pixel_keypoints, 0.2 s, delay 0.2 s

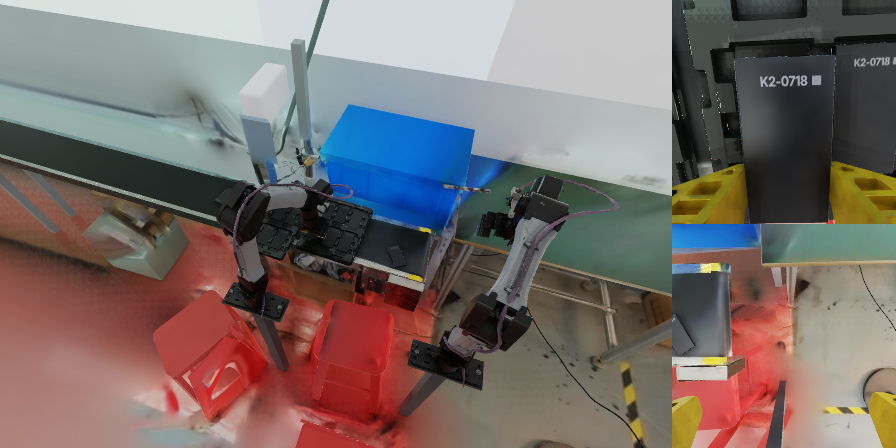R 450 32 890, 13 22 97, 95 26 -18, 94. L -78 31 1213, 7 49 87, 93 28 -23, 44. Camera 1023, 0 -62 -78

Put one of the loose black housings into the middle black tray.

R685504500 L473486498481511504476509495
